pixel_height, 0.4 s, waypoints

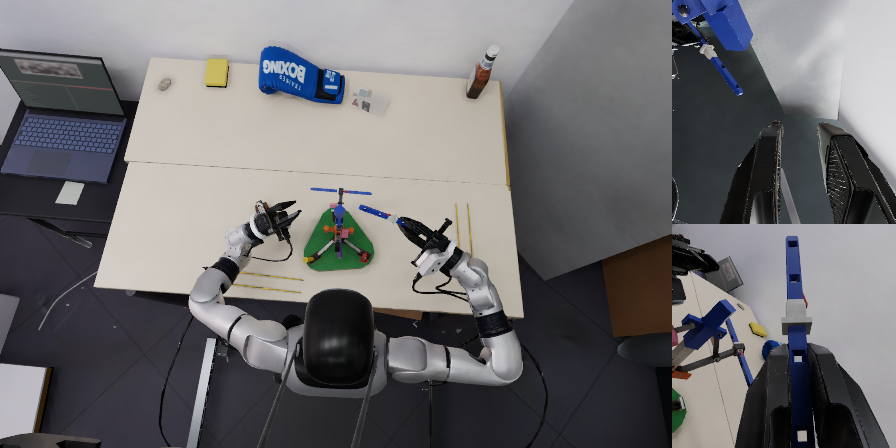R 152 752 268, -80 -8 59, 44 -75 49, 10. L -84 817 327, 82 -52 26, -41 -20 89, 20. Camera 1079, 1 94 33, 100 -1 0

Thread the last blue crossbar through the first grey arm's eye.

R401239267502494471490 L306227219521524522500
